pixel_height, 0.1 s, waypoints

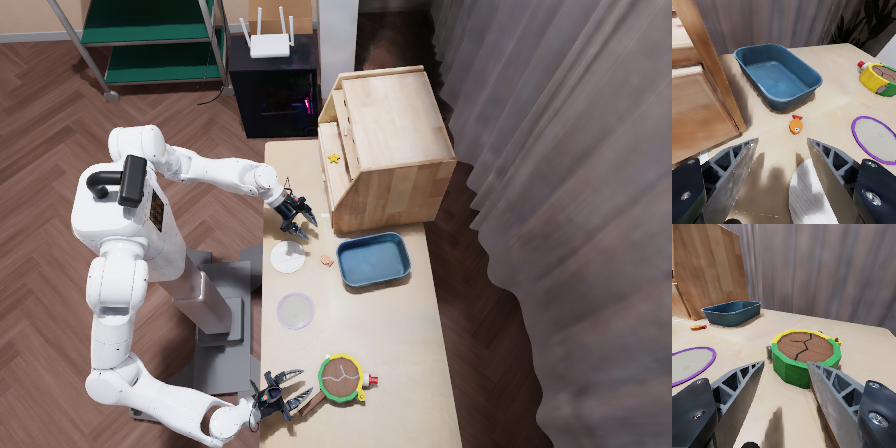R -84 1353 173, 81 30 51, 54 0 -84, 51. L -81 1332 663, 62 68 -40, -41 -14 -90, 57. Camera 1431, 1 89 46, 100 -1 0

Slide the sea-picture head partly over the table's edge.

R304403060495489506499 L304252065519504523499
